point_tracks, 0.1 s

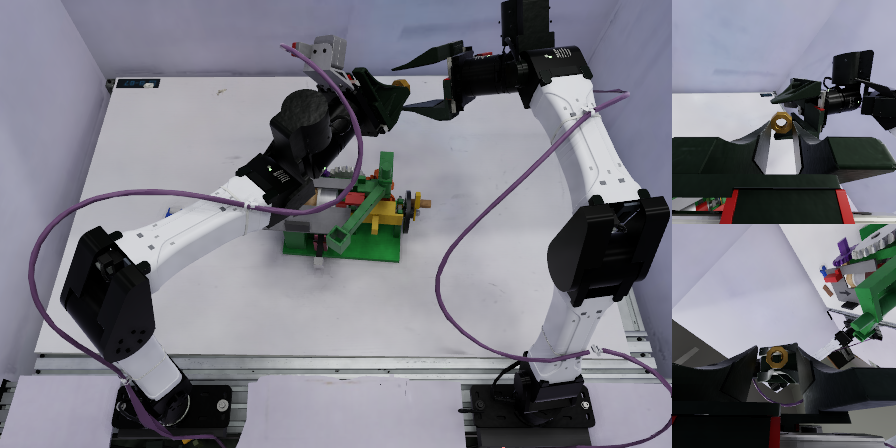R 107 -214 807, -86 -3 52, 17 93 34, 56. L 88 -204 784, 59 -74 33, 65 18 -74, 30. Camera 955, -2 -48 -88
0: (481.1, 78.6, 0.745)
1: (401.3, 62.2, 0.794)
2: (407.3, 111.5, 0.820)
10: (348.1, 144.5, 0.745)
11: (405.9, 89.8, 0.766)
12: (381.9, 90.1, 0.803)

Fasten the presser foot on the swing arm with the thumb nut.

0: (483.4, 79.4, 0.737)
1: (402.9, 60.9, 0.785)
2: (408.4, 111.0, 0.813)
10: (347.9, 144.6, 0.743)
11: (398.4, 89.7, 0.775)
12: (388.8, 89.8, 0.790)
